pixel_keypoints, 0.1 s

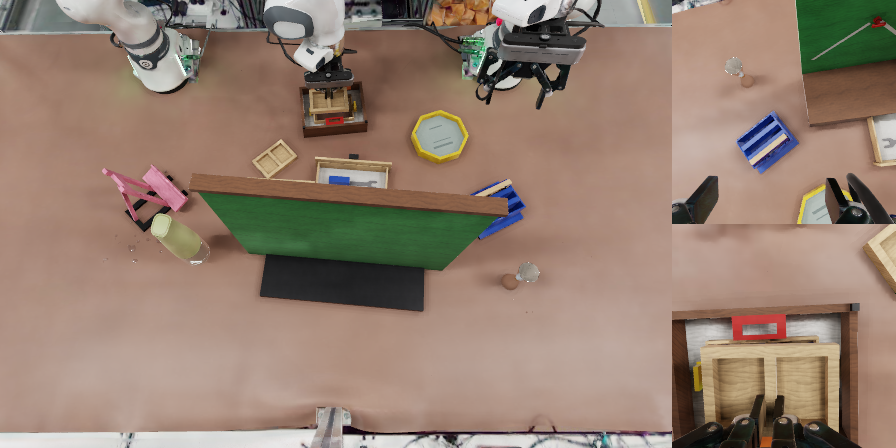R -22 -377 1153, 1 34 94, -100 8 -2, 9. L 342 -233 779, 5 65 76, -97 -16 21, 85. Camera 1042, -2 -34 -94

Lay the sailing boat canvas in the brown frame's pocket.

R495262510499305509492306509 L695227491648315495709322489
